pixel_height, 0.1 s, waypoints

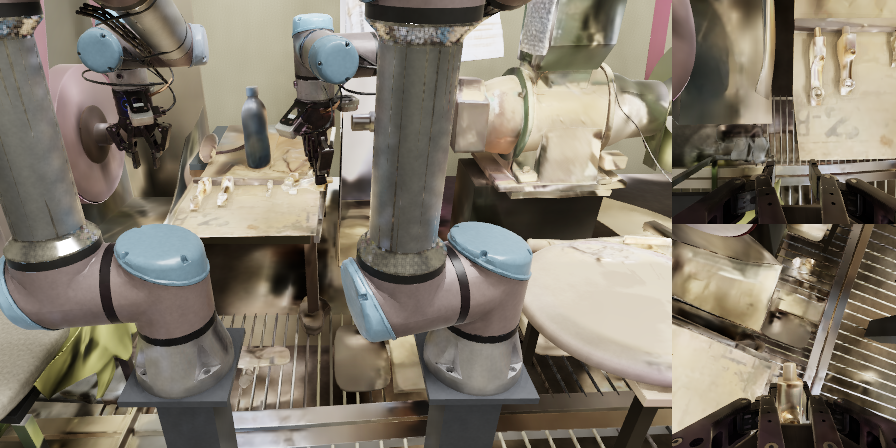R -43 401 951, 0 100 2, 36 2 -93, 28. L -439 393 1022, 0 100 1, 100 0 -1, 40. Camera 565, 0 48 88, 100 1 0

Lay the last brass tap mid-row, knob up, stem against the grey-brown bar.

R282172143503455498472 L147163172500499500501
